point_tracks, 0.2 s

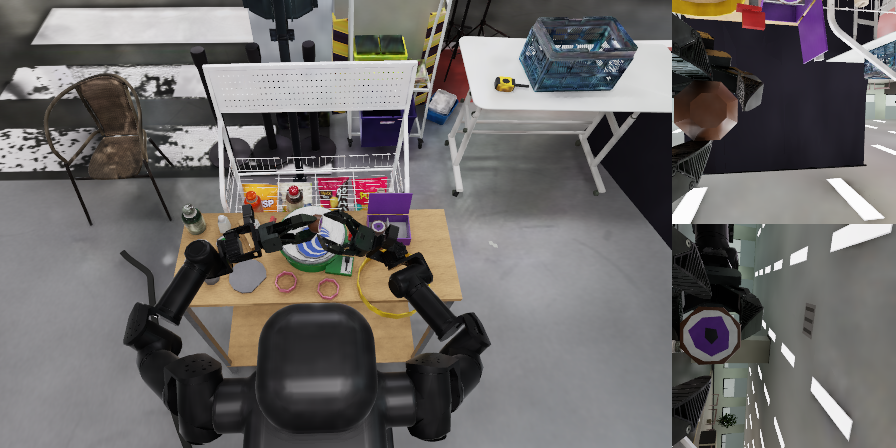R -50 0 1209, -91 -38 -19, 24 -83 50, 72. L -56 0 1206, 96 -27 11, -6 -53 -85, 52. Camera 1361, 1 -55 -84
0: (355.6, 239.2, 1.233)
1: (315.0, 237.4, 1.187)
2: (323.0, 211.4, 1.232)
10: (277.2, 235.1, 1.193)
11: (315.8, 217.2, 1.176)
12: (318.1, 230.1, 1.237)

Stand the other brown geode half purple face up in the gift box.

0: (355.5, 239.2, 1.232)
1: (316.1, 233.4, 1.193)
2: (321.8, 215.2, 1.225)
10: (277.2, 235.1, 1.194)
11: (315.9, 218.2, 1.181)
12: (317.9, 229.3, 1.232)
